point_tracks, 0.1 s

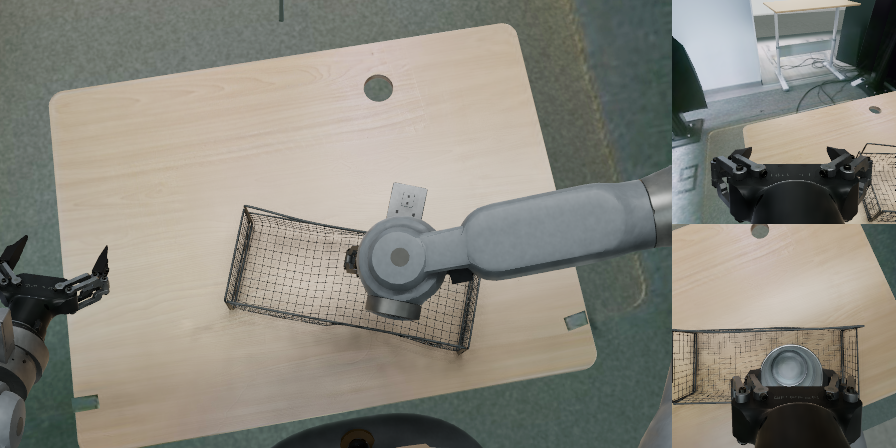R 73 62 1195, 3 8 100, 98 20 -5, 74. L -342 21 1109, 9 -62 78, 99 13 -1, 102. Camera 1347, 0 -26 -97
0: (392.3, 266.3, 1.075)
1: (355.7, 262.4, 1.197)
2: (423.2, 276.3, 1.193)
10: (33.6, 306.5, 1.016)
11: (114.5, 246.7, 1.108)
12: (19.7, 234.7, 1.109)

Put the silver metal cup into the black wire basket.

0: (390.9, 273.7, 1.112)
1: (369.7, 272.2, 1.233)
2: (407.3, 279.9, 1.230)
